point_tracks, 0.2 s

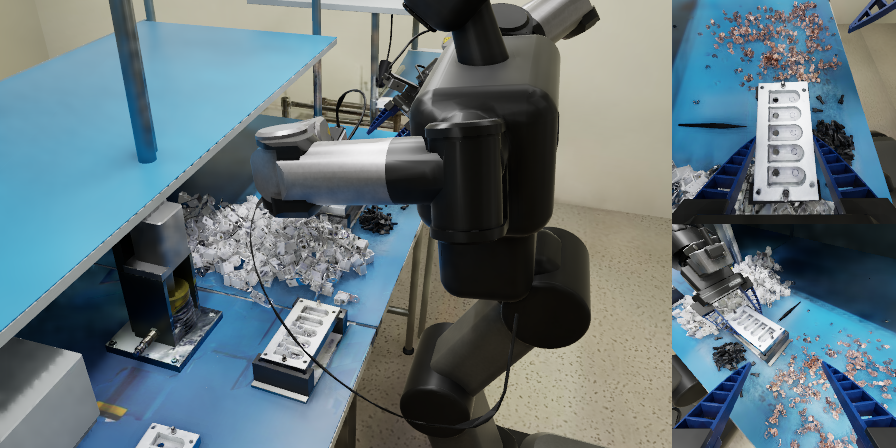R 108 -209 1480, -72 67 15, -30 -51 81, 101. L 4 -71 1399, 28 32 90, 93 13 -33, 79. Camera 755, 0 -84 -54
0: (415.9, 105.1, 1.462)
1: (388.9, 149.2, 1.431)
2: (371.1, 130.1, 1.529)
10: (322.2, 172.9, 1.291)
11: (357.6, 196.1, 1.383)
12: (317.9, 191.1, 1.416)

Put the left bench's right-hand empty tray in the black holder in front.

0: (416.0, 105.2, 1.462)
1: (389.0, 149.3, 1.431)
2: (371.1, 130.1, 1.529)
10: (322.1, 173.6, 1.290)
11: (349.2, 195.7, 1.388)
12: (326.0, 192.9, 1.408)
